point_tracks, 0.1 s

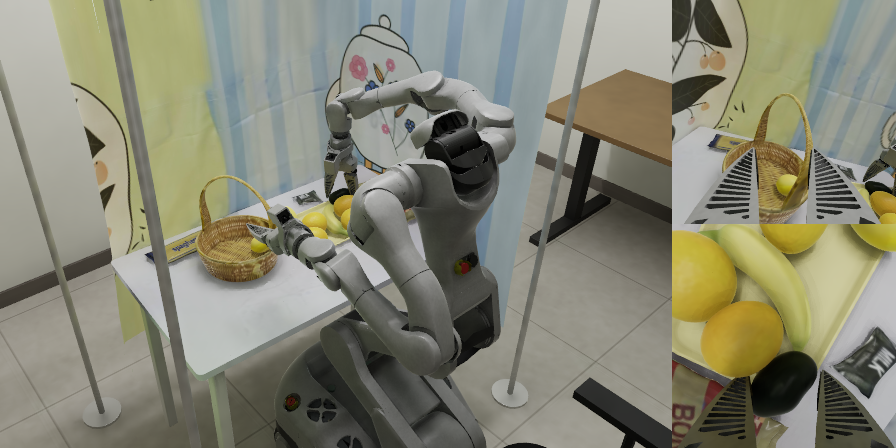R 19 -92 2261, 2 81 59, -91 -22 34, 90. L -199 -12 1777, -52 -28 81, 77 -56 30, 69. Camera 1237, 0 -83 -56
0: (341.0, 167.1, 2.190)
1: (356.3, 200.5, 2.242)
2: (327.0, 193.7, 2.279)
10: (282.5, 232.4, 1.680)
11: (275.5, 210.2, 1.790)
12: (248.7, 228.7, 1.763)

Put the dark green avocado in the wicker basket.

0: (341.7, 167.6, 2.192)
1: (355.8, 200.5, 2.246)
2: (329.3, 194.5, 2.280)
10: (282.5, 232.2, 1.680)
11: (275.6, 210.1, 1.790)
12: (248.6, 228.7, 1.763)
